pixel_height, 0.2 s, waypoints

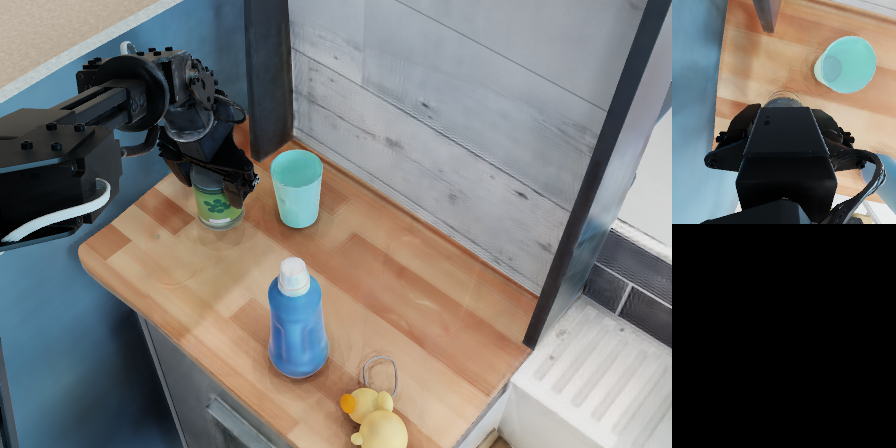R -109 541 492, 9 98 19, 89 1 -46, 43. Camera 610, 0 77 63, 100 0 0

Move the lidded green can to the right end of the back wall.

R214179073499498500487
